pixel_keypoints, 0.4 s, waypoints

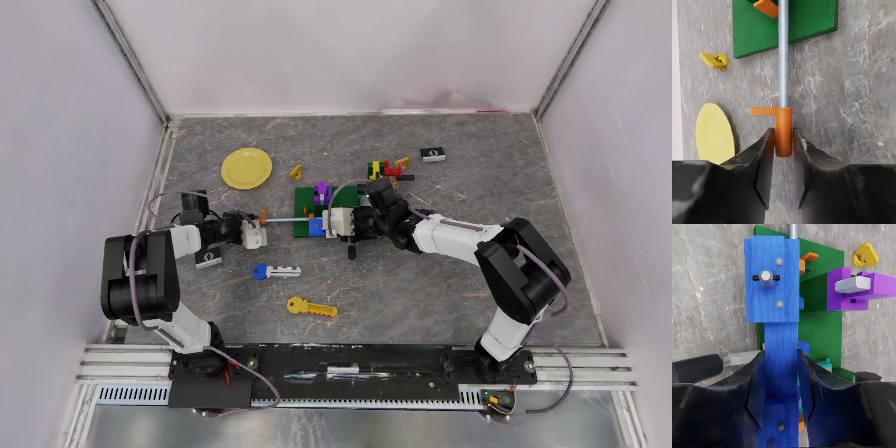R 32 0 1010, -69 2 73, -2 -100 0, 29. L -210 -6 1061, 72 -14 68, 4 98 17, 17. Camera 962, -3 -48 -88

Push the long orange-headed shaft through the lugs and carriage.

R550499500512506499512494499 L400507499442505496441488497
